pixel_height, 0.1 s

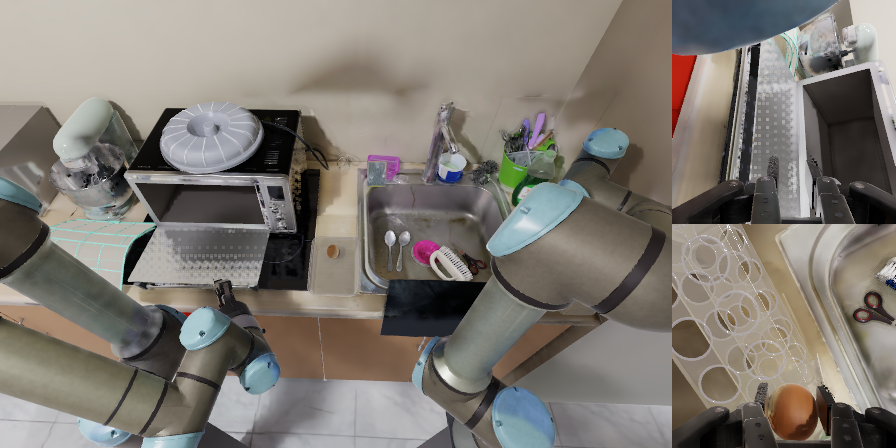R 644 769 627, 25 96 12, -86 16 49, 42. L -296 792 425, -50 37 78, 1 -90 43, 24. Camera 1101, 0 78 62, 100 0 0

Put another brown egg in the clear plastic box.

R568213362500500500499 L220288308500500500501
